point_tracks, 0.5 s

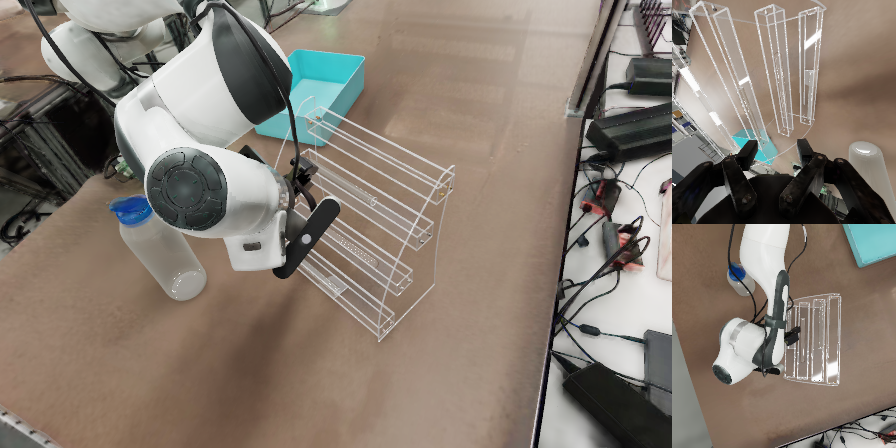R -74 -34 712, 14 -1 99, -61 79 9, 63. Camera 734, -12 -65 -75
0: (271.2, 200.6, 0.594)
1: (306.8, 184.2, 0.709)
2: (277.1, 223.2, 0.716)

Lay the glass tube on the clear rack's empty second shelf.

0: (268.1, 200.0, 0.595)
1: (302.0, 184.0, 0.711)
2: (272.2, 223.4, 0.717)
